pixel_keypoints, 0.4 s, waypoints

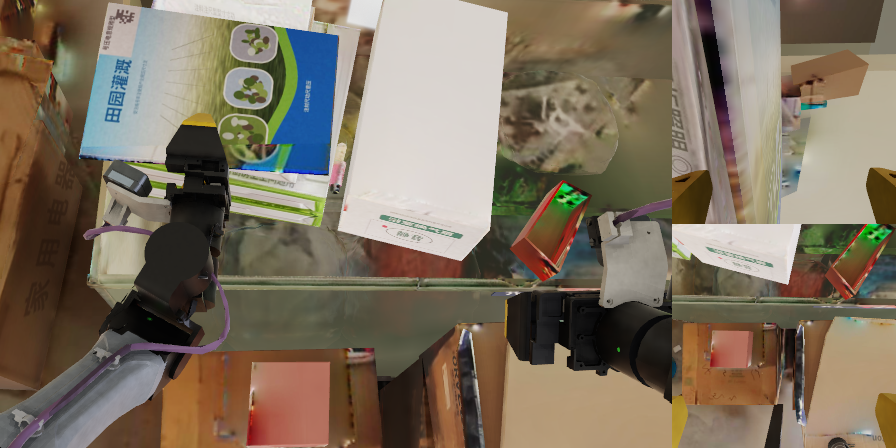R 225 82 592, -14 -10 99, 99 -1 14, 93. L -149 -93 710, 1 -93 37, 11 -37 -92, 75. Camera 856, 11 -37 -92

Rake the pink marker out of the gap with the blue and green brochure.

L361523511371347519376407510
